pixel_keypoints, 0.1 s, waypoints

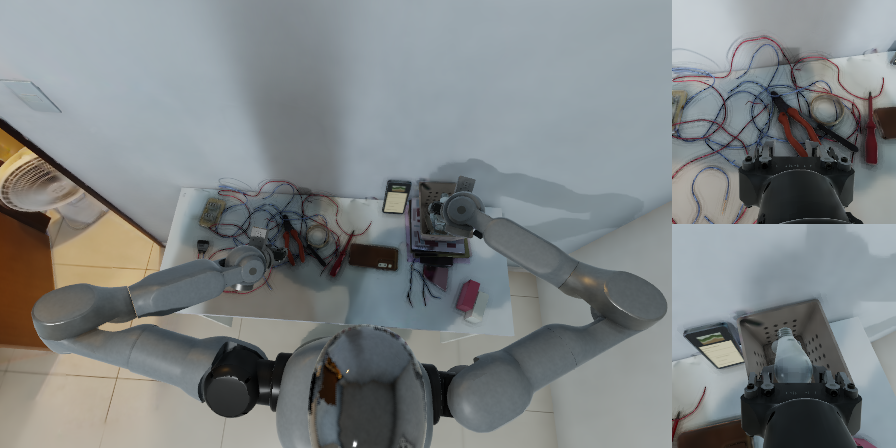R 343 -39 1157, 16 -3 99, 95 29 -14, 55. L -186 75 1184, 12 -9 99, 97 22 -9, 47. Camera 1255, 0 -37 -93

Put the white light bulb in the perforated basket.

R611491569598487561615495563 L431544500454538499432530500
